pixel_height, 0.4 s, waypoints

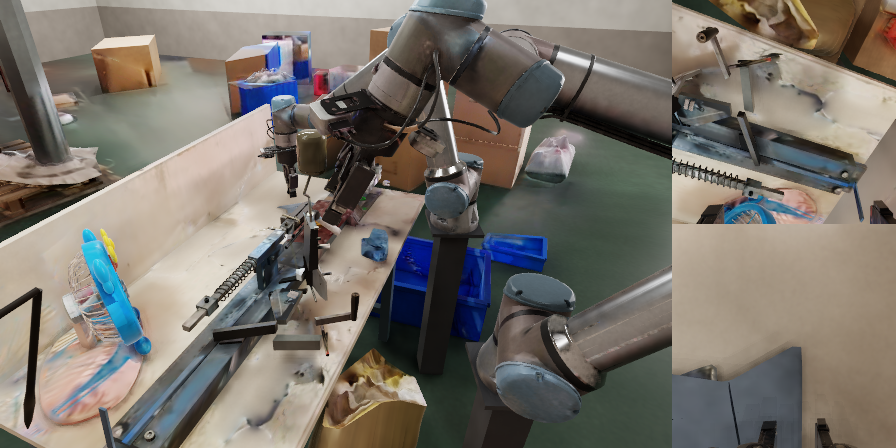R -148 667 1328, 5 100 -4, -30 6 95, 26. L -9 303 558, -47 88 2, -3 1 -100, 87. Camera 717, 0 51 86, 100 -1 0

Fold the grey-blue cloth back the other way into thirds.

R293201017496500503501
